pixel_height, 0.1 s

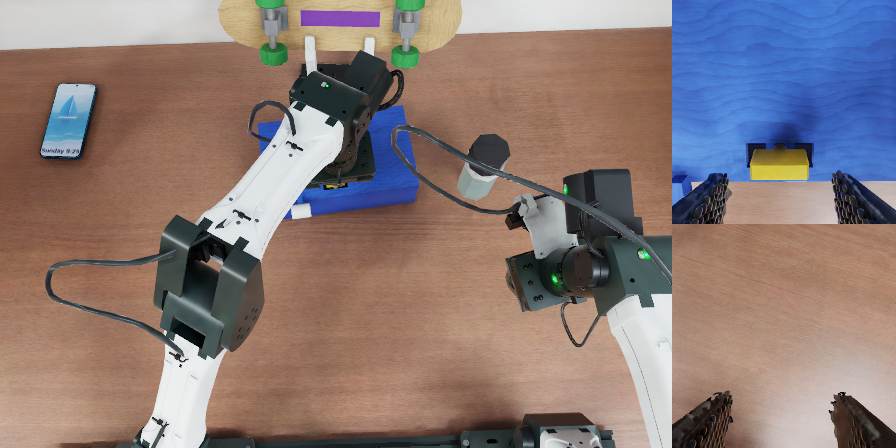R 250 718 208, -8 97 25, 96 0 30, 47. L -11 777 389, -2 99 16, 99 0 14, 52. Camera 891, -1 93 37, 100 1 0

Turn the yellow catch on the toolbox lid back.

R531275173500500500499 L335178099497501501499
